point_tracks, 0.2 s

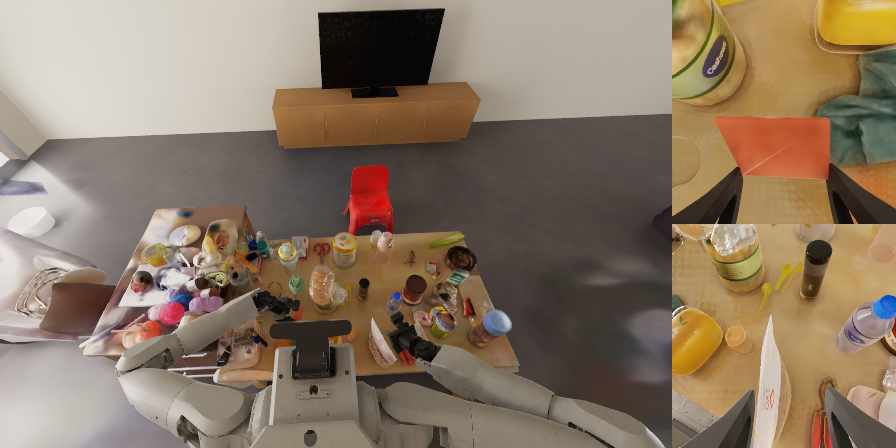R 223 419 1064, -33 -2 94, 87 -39 30, 46. L -200 426 1268, 54 53 65, -5 80 -60, 55. Camera 1395, -2 -64 -77
0: (410.5, 343.2, 0.951)
1: (385.7, 334.1, 1.054)
2: (399.1, 325.8, 1.074)
10: (275.9, 306.1, 1.189)
11: (292.3, 322.5, 1.245)
12: (294.6, 306.6, 1.290)

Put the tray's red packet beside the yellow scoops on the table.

0: (410.0, 343.6, 0.951)
1: (385.2, 334.6, 1.054)
2: (398.7, 326.2, 1.074)
10: (281.0, 312.4, 1.173)
11: (299.6, 326.0, 1.233)
12: (299.3, 311.0, 1.276)
